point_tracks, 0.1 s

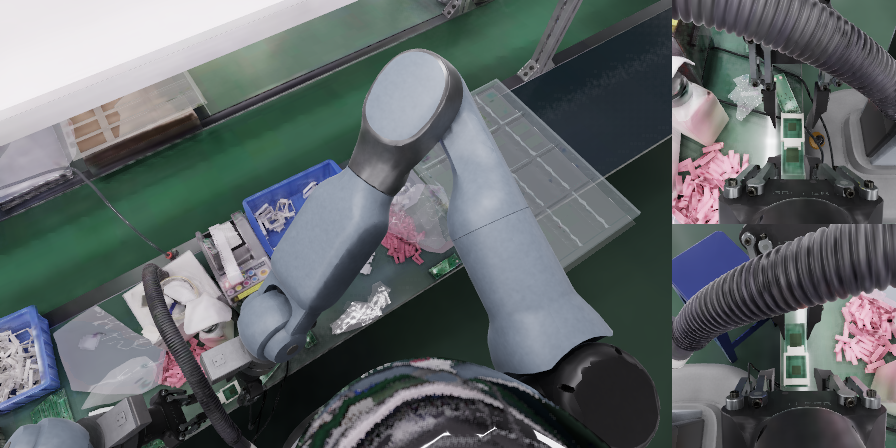R -194 319 796, -36 60 71, -52 -76 38, 43. L -236 338 785, 43 15 89, 52 77 -37, 25. Camera 918, 0 -44 -90
0: (247.3, 368.5, 0.711)
1: (241.7, 406.2, 0.784)
2: (227.5, 376.1, 0.808)
10: (159.3, 421.3, 0.678)
11: (215.6, 414.9, 0.776)
12: (205.9, 392.7, 0.793)

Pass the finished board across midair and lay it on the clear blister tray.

0: (246.5, 368.2, 0.712)
1: (235.9, 395.1, 0.794)
2: (231.4, 385.5, 0.802)
10: (159.3, 421.3, 0.678)
11: (212.9, 408.7, 0.781)
12: (208.6, 398.8, 0.788)
